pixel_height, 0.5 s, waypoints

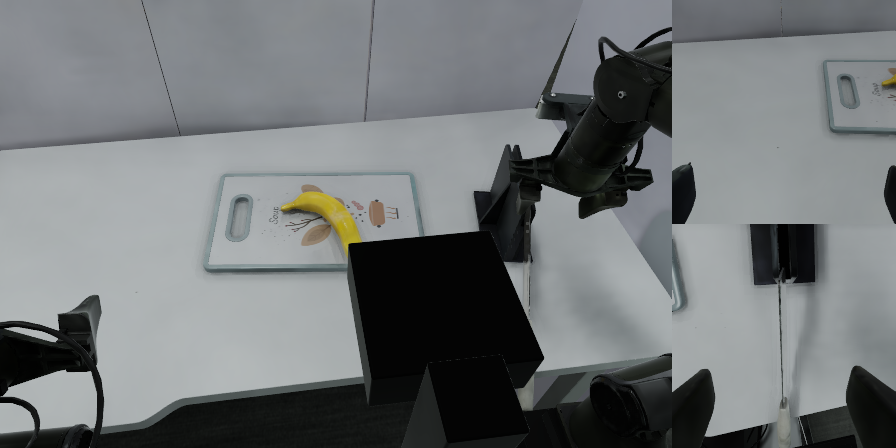R 275 458 426, 2 98 21, 100 0 -10, 69. L -283 404 243, -6 50 86, 100 3 5, 100. Camera 659, 0 76 66, 100 0 0

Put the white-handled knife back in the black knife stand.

R532316074521498486481
